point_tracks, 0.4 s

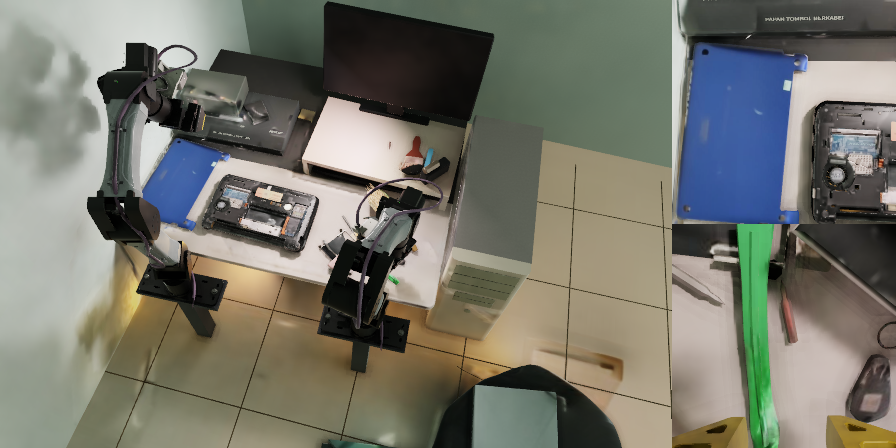R 129 94 1382, -3 46 89, 66 -66 36, 29. L -364 -239 1276, 11 5 99, 98 18 -12, 94. Camera 1284, 0 -51 -86
0: (394.6, 241.1, 1.275)
1: (382.3, 269.0, 1.373)
2: (394.8, 255.4, 1.391)
10: (152.0, 104.5, 1.157)
11: (199.1, 122.7, 1.269)
12: (151.6, 114.5, 1.283)

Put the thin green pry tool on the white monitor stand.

0: (393.5, 242.7, 1.272)
1: (380.4, 271.2, 1.368)
2: (392.8, 257.9, 1.387)
10: (152.0, 104.5, 1.157)
11: (199.1, 122.6, 1.269)
12: (151.6, 114.5, 1.283)
